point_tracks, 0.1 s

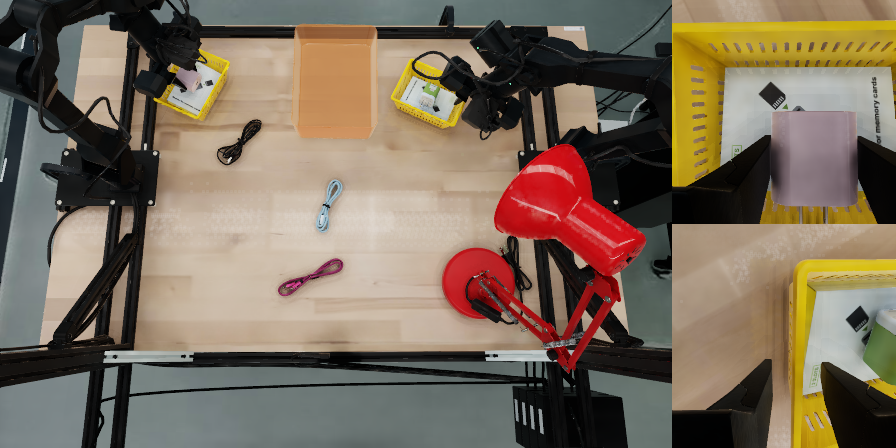R 276 -262 980, -31 6 95, -84 -48 -24, 24. L -327 -322 984, 24 32 91, -41 89 -21, 43. Camera 953, 1 -22 -97
0: (498.7, 84.6, 0.866)
1: (470.6, 109.5, 0.985)
2: (454.9, 98.5, 0.974)
10: (153.0, 38.4, 0.874)
11: (179.7, 88.7, 0.977)
12: (193.5, 65.2, 0.990)

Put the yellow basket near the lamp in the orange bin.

0: (495.7, 86.1, 0.873)
1: (464.3, 107.8, 0.990)
2: (457.2, 102.9, 0.985)
10: (156.7, 42.7, 0.885)
11: (184.1, 89.8, 0.989)
12: (195.1, 71.1, 1.000)
